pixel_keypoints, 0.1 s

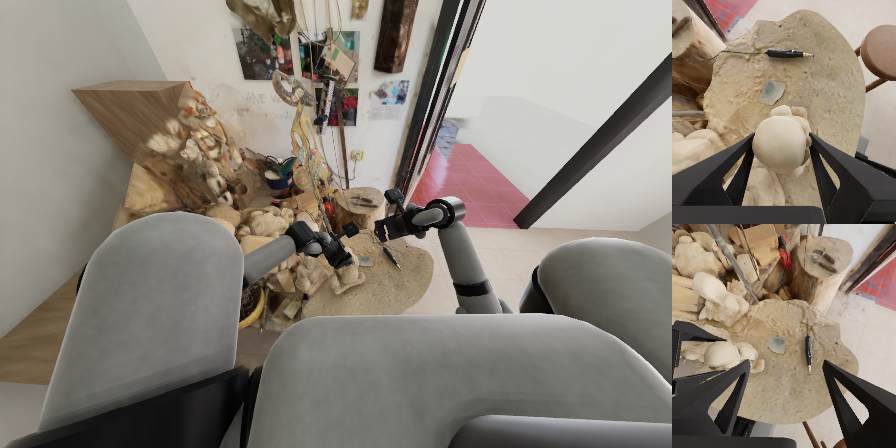R 175 17 627, -21 17 96, 94 -25 25, 89. L 33 114 670, 54 40 74, 45 60 -66, 63. Base. Camera 709, 0 -70 -72

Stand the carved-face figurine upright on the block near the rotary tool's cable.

R573498500537514500566501500 L490530500512552521506541481 B500500500
